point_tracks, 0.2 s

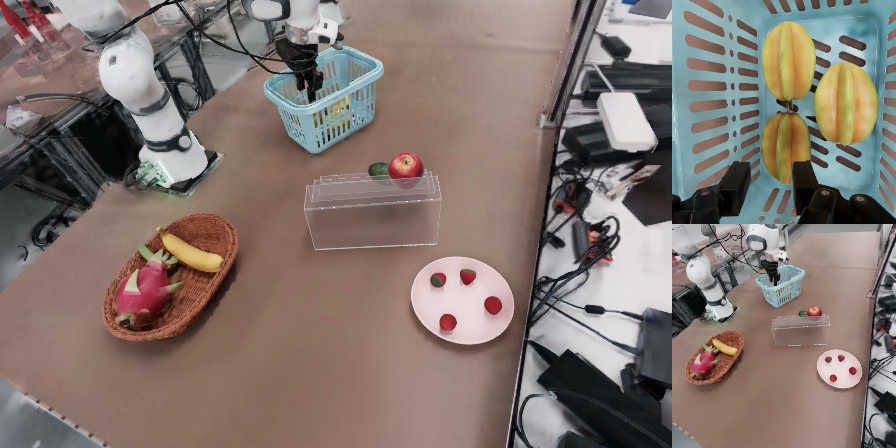R -89 -396 1155, -2 48 88, 62 69 -36, 35. Camera 739, -13 -65 -75
0: (304.3, 57.1, 1.050)
1: (300.9, 86.4, 1.165)
2: (311.7, 96.8, 1.145)

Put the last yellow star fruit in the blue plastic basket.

0: (301.1, 36.7, 1.009)
1: (294.8, 66.8, 1.129)
2: (311.7, 82.7, 1.099)
